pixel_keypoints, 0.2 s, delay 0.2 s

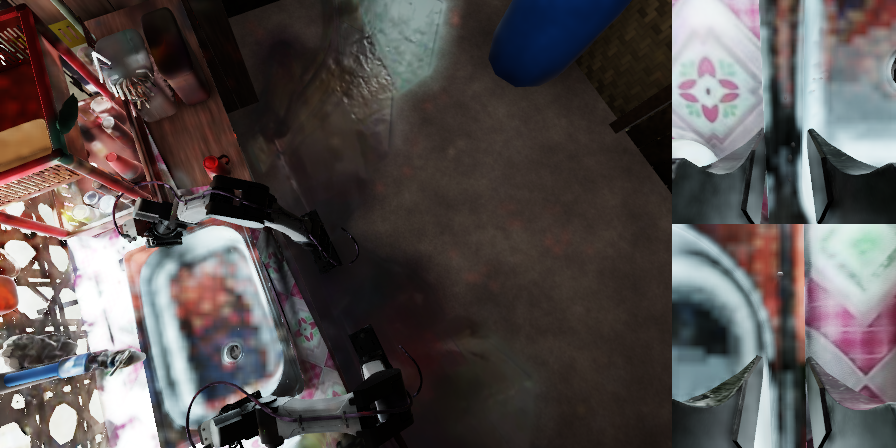R -548 55 1039, -66 46 59, -38 -88 27, 35. L -228 503 862, -50 47 73, -40 -87 29, 32. Camera 1054, 0 -25 -97

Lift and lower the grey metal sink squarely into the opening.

R343498485327527484324518474 L428777506411775497413787508
